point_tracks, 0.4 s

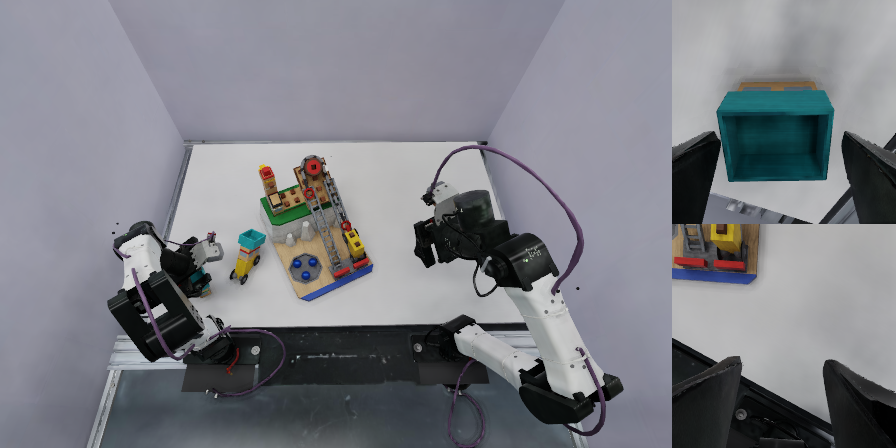R 213 45 759, -35 -16 92, 87 -42 26, 56. L -394 155 934, 33 33 88, 47 75 -46, 88. Camera 950, 1 -51 -86
0: (467.6, 257.0, 0.648)
1: (416.3, 251.3, 0.749)
2: (442.8, 236.7, 0.769)
10: (160.6, 270.6, 0.828)
11: (200.3, 295.9, 0.910)
12: (189.6, 263.9, 0.959)

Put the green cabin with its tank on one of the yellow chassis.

0: (467.6, 257.0, 0.648)
1: (416.3, 251.3, 0.749)
2: (442.9, 236.7, 0.769)
10: (160.6, 270.5, 0.828)
11: (200.2, 295.0, 0.911)
12: (189.7, 264.3, 0.958)
